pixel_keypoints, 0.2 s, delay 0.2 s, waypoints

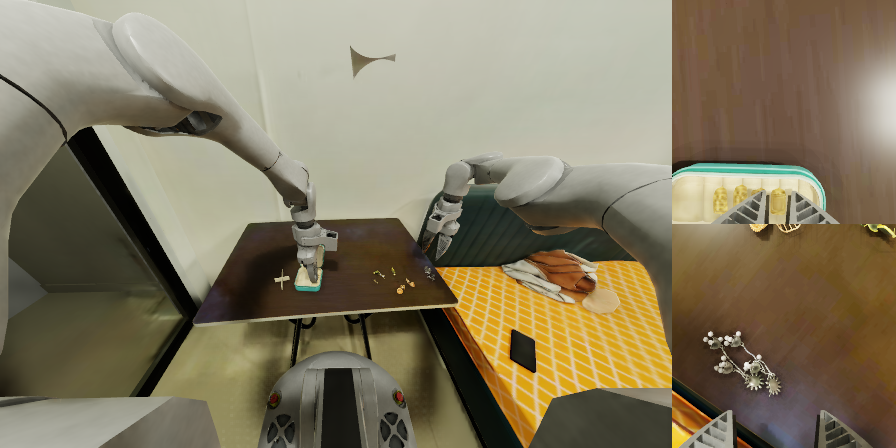R 390 120 769, -1 85 53, -65 -41 64, 45. L -79 204 699, 5 85 52, -5 53 -85, 10. Base. Camera 580, 1 -85 -52

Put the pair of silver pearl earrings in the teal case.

R604509500604551502585539503 L475539487478580495479574481 B499499499
